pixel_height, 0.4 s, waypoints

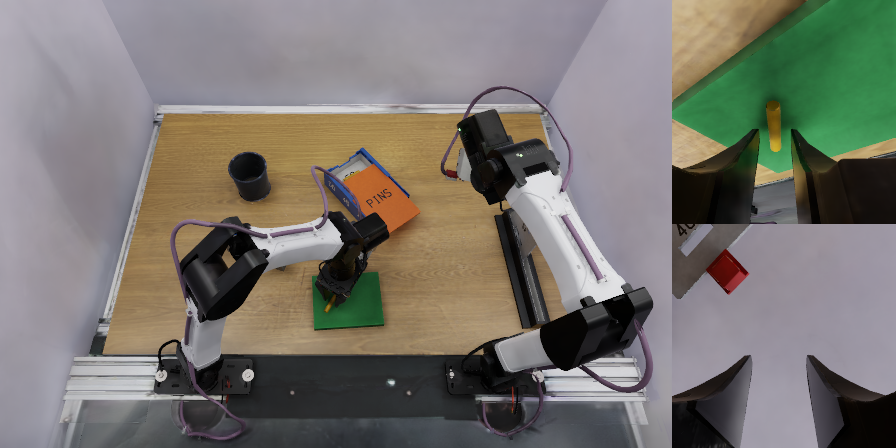R 380 670 472, 63 61 47, 10 -67 74, 45. L -14 955 344, 1 100 0, 85 -1 -52, 25. Camera 979, -1 87 49, 100 1 0

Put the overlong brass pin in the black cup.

R547176309500500500501 L334298018499500502475
